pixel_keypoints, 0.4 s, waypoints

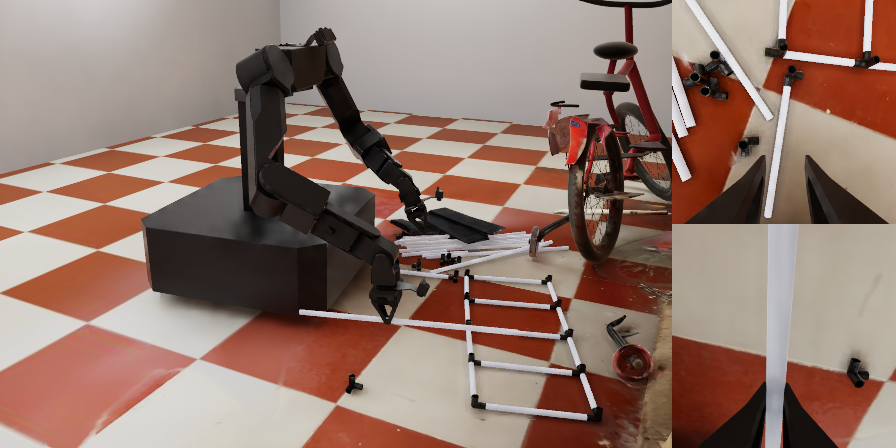R 130 237 1527, 7 94 33, -30 33 -89, 12. L 292 17 2034, 39 91 13, -13 19 -97, 31. Base. Camera 878, 0 -94 -34

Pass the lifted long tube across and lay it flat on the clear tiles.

R500592542504652537501657545 L581469534597517540595508543 B500500500
